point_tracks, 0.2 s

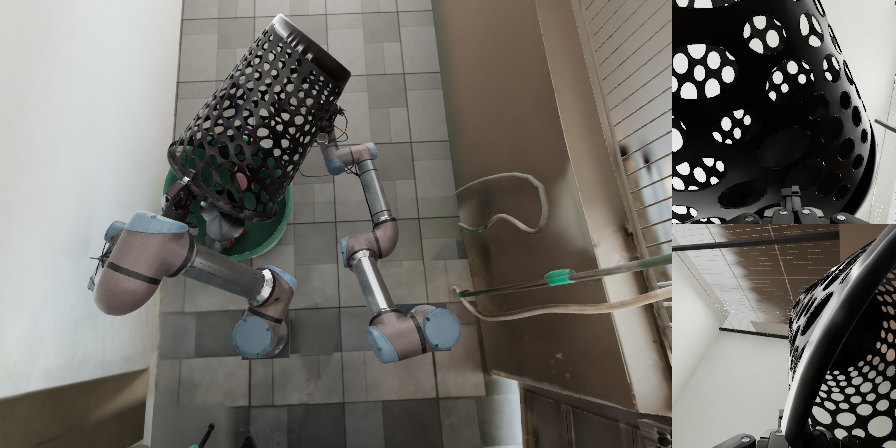R -436 -151 1131, 45 -87 -18, 29 -4 96, 8. L -62 -456 1351, -10 -40 -91, 99 3 -12, 0. Camera 1731, 0 -25 -97
0: (177.9, 209.1, 1.152)
1: (189.7, 173.9, 1.118)
2: (195.7, 174.7, 1.144)
10: (323.2, 120.0, 1.460)
11: (321.6, 98.4, 1.350)
12: (316.2, 98.5, 1.352)

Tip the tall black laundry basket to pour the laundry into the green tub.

0: (182.9, 213.9, 1.202)
1: (188.2, 179.6, 1.156)
2: (192.8, 179.1, 1.175)
10: (314.1, 106.6, 1.422)
11: (310.1, 81.6, 1.315)
12: (304.6, 82.0, 1.319)
